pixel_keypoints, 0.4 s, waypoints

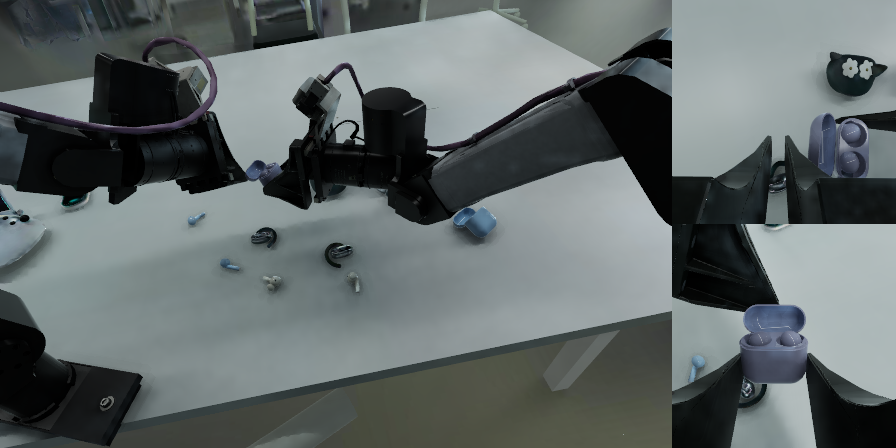R -91 -69 550, -95 -13 28, 29 -64 71, 46. L -154 -77 560, 31 -23 92, 92 -15 -35, 9. Camera 427, -10 -71 -70

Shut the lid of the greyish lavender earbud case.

R516445501435445513446420487 L346428462412405462399410463
